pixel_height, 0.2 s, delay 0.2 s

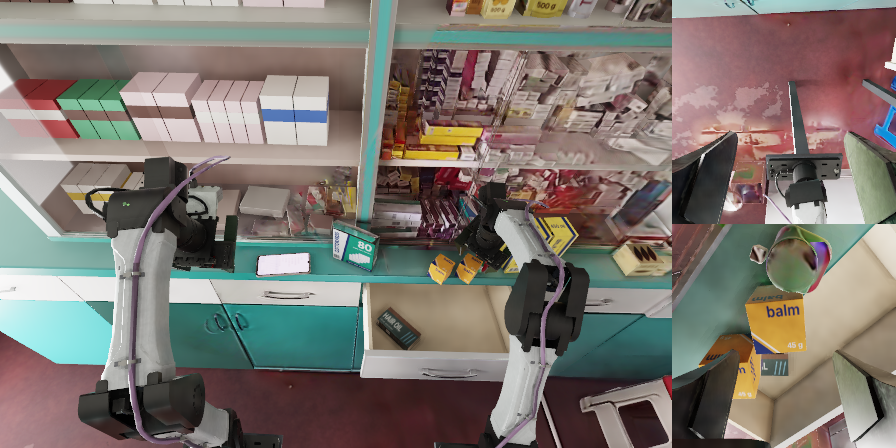R 393 765 552, 26 93 28, 67 4 -74, 78. L -253 557 387, 4 90 44, 100 -1 -6, 87. Camera 1067, 0 75 67, 100 0 0

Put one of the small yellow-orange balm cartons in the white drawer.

R468268245501502502499 L209265510
